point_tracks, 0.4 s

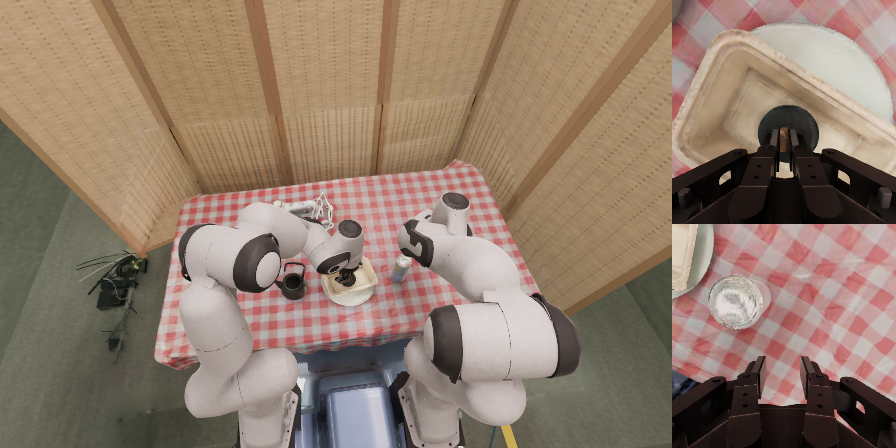R 311 121 1159, 1 55 83, 80 -50 33, 32. L 44 196 1259, 1 56 83, 63 -65 43, 8. Camera 1212, -1 -55 -83
0: (436.6, 241.5, 1.059)
1: (422.6, 263.8, 1.150)
2: (433.5, 255.6, 1.167)
10: (348.6, 262.1, 1.159)
11: (350.3, 274.7, 1.265)
12: (345.6, 280.1, 1.253)

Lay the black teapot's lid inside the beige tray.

0: (436.5, 241.3, 1.059)
1: (422.5, 263.8, 1.150)
2: (433.5, 255.5, 1.167)
10: (349.8, 261.4, 1.165)
11: (350.8, 274.7, 1.269)
12: (347.4, 278.6, 1.260)
